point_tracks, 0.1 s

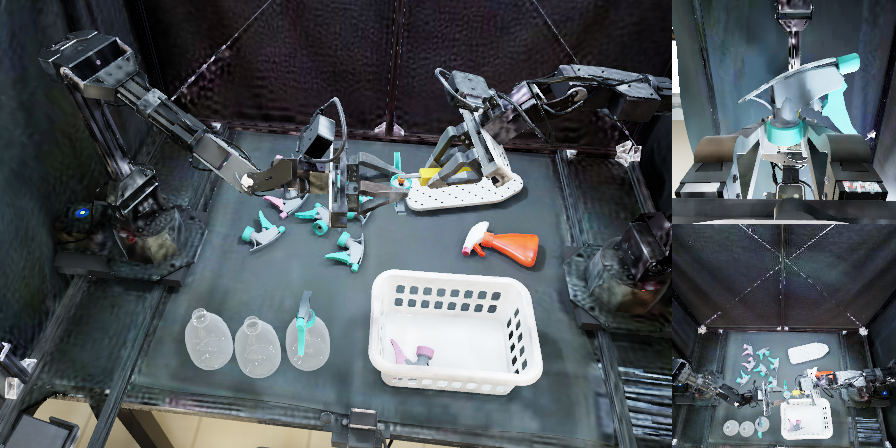R 141 -72 799, -75 48 47, 6 74 -67, 19. L 96 -59 807, 100 1 -2, 2 -75 66, 27. Camera 900, 0 -66 -75
0: (503.6, 130.2, 0.743)
1: (429.2, 166.4, 0.812)
2: (433.8, 184.6, 0.786)
10: (320.1, 183.5, 0.809)
11: (399.5, 173.7, 0.823)
12: (401.2, 195.6, 0.792)

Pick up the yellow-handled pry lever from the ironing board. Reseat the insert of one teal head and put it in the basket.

0: (504.8, 126.2, 0.739)
1: (430.6, 166.9, 0.801)
2: (432.9, 176.1, 0.788)
10: (319.6, 184.1, 0.811)
11: (399.3, 180.5, 0.815)
12: (400.0, 189.9, 0.802)
